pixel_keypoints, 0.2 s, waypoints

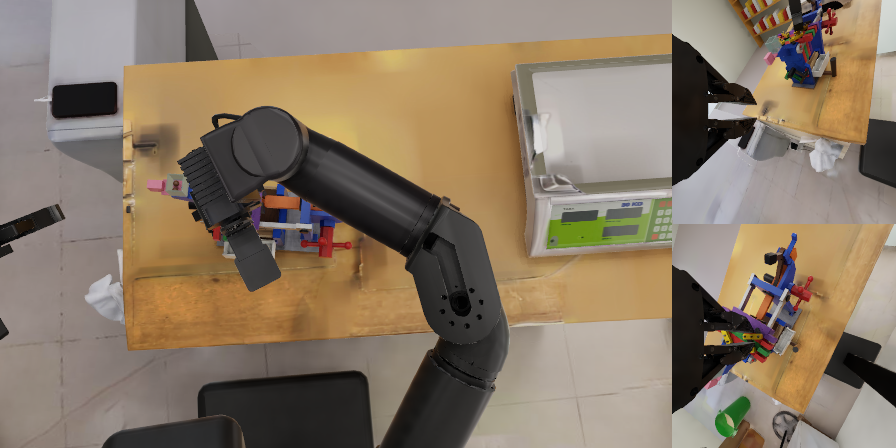R -160 -25 926, -9 6 99, -89 43 -11, 18. L -449 -12 916, 30 -31 90, -88 28 39, 24. Camera 1113, 0 -21 -98

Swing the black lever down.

R393462460413459465388479466 L155520508211497511232476502
